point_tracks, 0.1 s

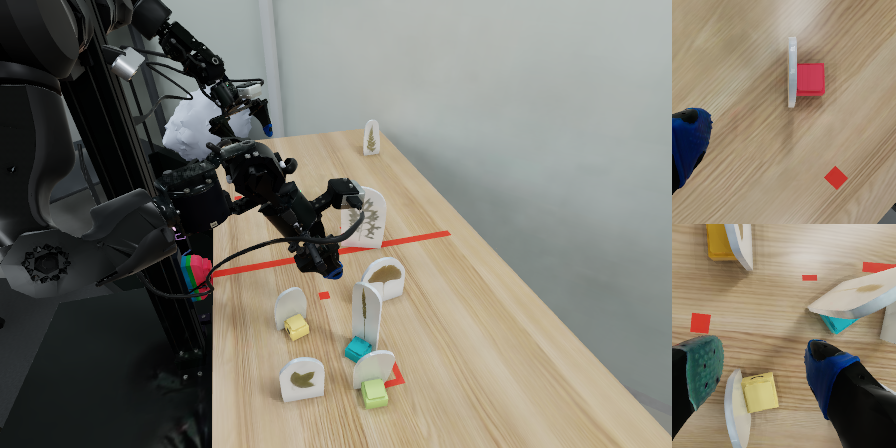R -5 63 559, 47 64 61, 33 51 -79, 39. L -197 -205 894, 54 82 19, -53 51 -68, 93. Camera 526, 0 -80 -59
0: (290.5, 213.2, 0.486)
1: (326.8, 253.6, 0.583)
2: (339.0, 276.7, 0.536)
10: (227.1, 98.0, 0.871)
11: (240.1, 149.4, 0.856)
12: (271.2, 133.1, 0.933)

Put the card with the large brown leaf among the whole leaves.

0: (317.3, 200.6, 0.503)
1: (344.3, 244.2, 0.600)
2: (358.5, 265.5, 0.553)
10: (227.2, 97.1, 0.870)
11: (240.5, 148.4, 0.854)
12: (271.7, 132.0, 0.932)
